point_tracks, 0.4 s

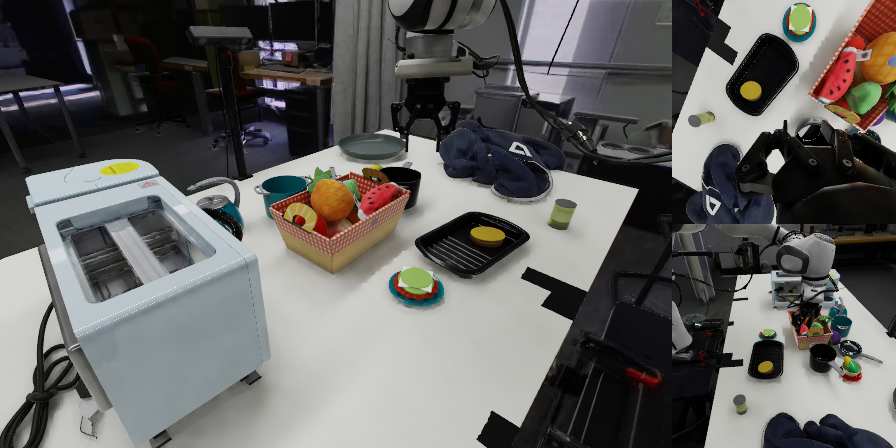R 189 -166 766, 4 92 40, -98 -4 19, 62. Camera 435, -1 -86 -51
0: (425.7, 89.9, 0.719)
1: (441.6, 148.4, 0.758)
2: (403.1, 148.3, 0.774)

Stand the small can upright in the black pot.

0: (491.0, 88.8, 0.722)
1: (507.3, 146.1, 0.761)
2: (468.1, 149.5, 0.755)
